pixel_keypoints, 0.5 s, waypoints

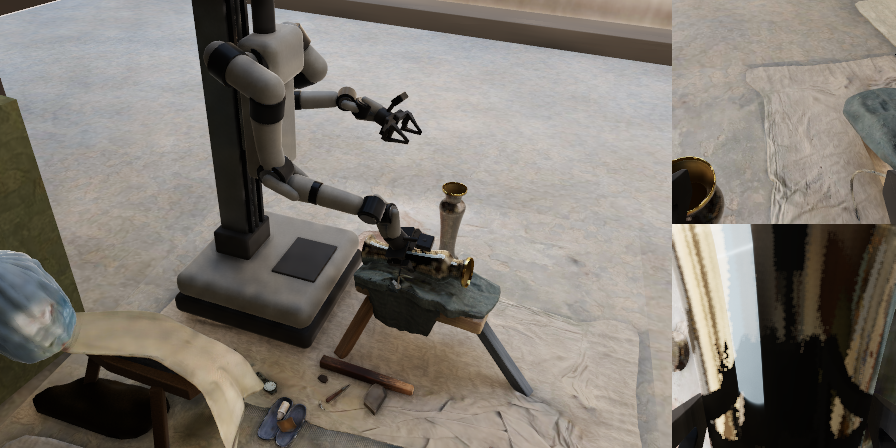R 230 102 1723, 56 57 60, -39 82 -42, 73. L 245 -283 1905, 78 57 -25, -54 43 -72, 89. Base. Camera 1372, 0 -83 -56

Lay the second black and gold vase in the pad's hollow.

R559517500583540495577562504 L546340500567378498584360502 B500500499
